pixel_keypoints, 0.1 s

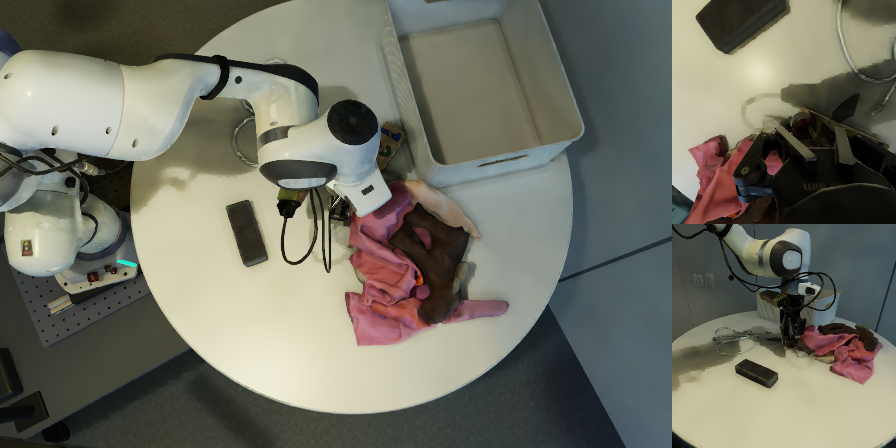R 11 -49 1058, -3 26 96, 20 -94 26, 67. Camera 1056, 0 -26 -97

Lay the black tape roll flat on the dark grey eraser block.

R507436513501494513510437511
